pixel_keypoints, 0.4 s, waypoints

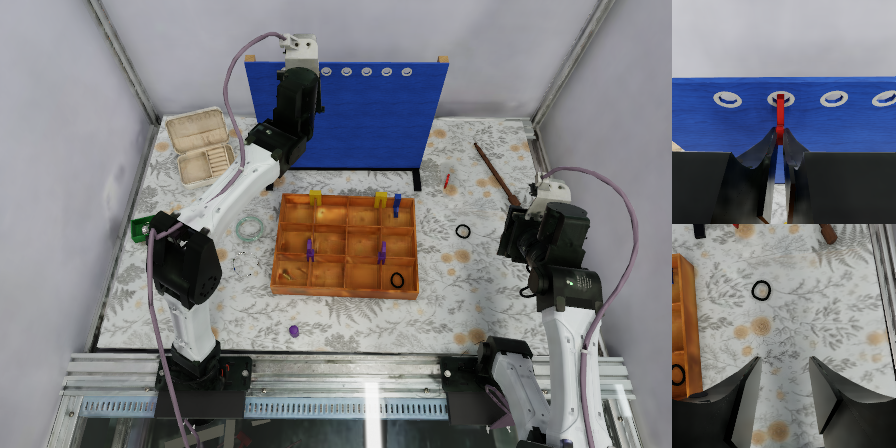R 359 27 860, 11 -39 91, 99 13 -6, 41. L -65 -295 900, 2 -80 61, 100 2 -1, 6. Camera 981, 0 -50 -87

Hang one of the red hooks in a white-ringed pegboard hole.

R696563500663517500690523500 L468366540474295506465294506
